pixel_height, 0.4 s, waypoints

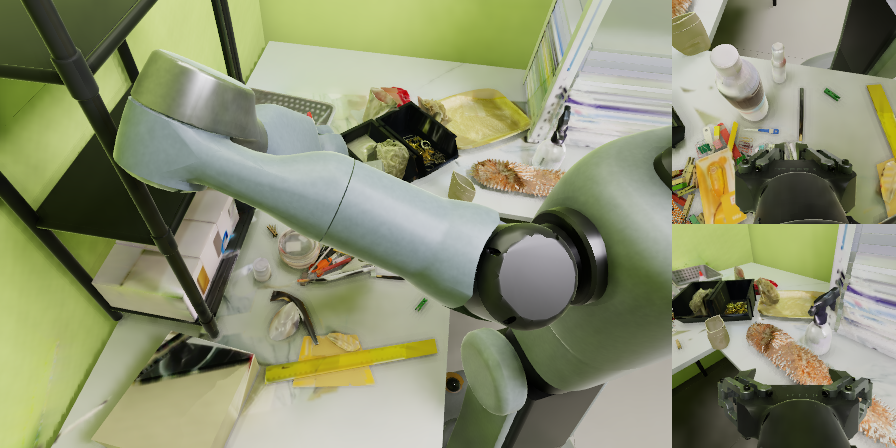R 596 747 675, -46 57 68, 84 4 53, 103. L 76 804 537, 35 94 -2, -4 -1 -100, 17. Camera 875, 0 80 60, 100 0 0

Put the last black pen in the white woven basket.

L381265049500504493502
